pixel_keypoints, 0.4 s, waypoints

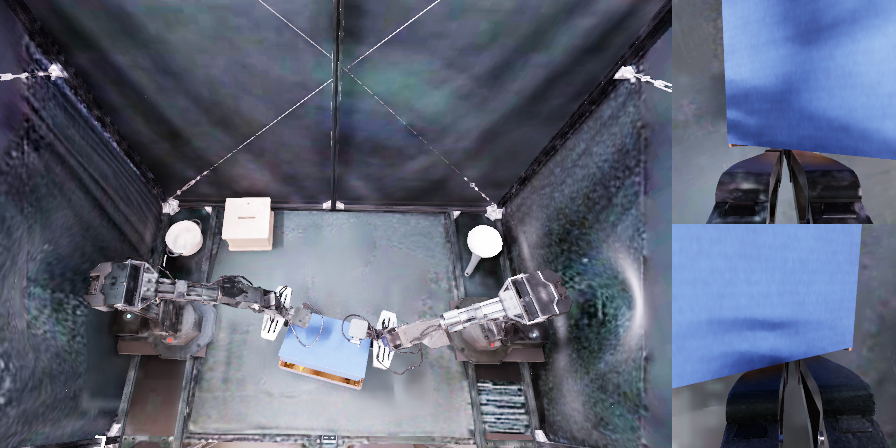R 111 353 1132, -33 34 88, 23 -88 42, 0. L -143 294 1154, 28 49 82, -27 86 -43, 0. Camera 1250, 2 -43 -90

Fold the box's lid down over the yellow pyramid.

R553673497534682497536672497 L438624500455648500457638500
